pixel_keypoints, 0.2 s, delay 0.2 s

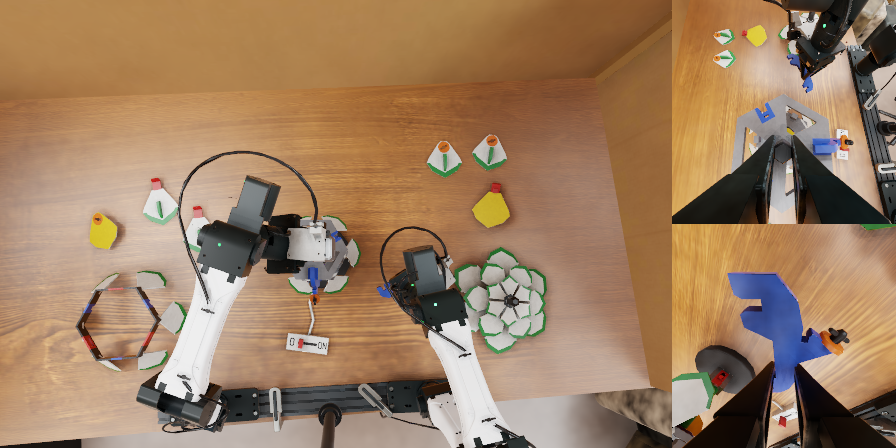R 149 140 1014, -13 0 99, 53 85 7, 19. L -42 46 866, 61 13 78, -1 99 -15, 16. Camera 1115, 1 -12 -99

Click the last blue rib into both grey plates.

R575623469559570459566576462 L432527500477548500478524499
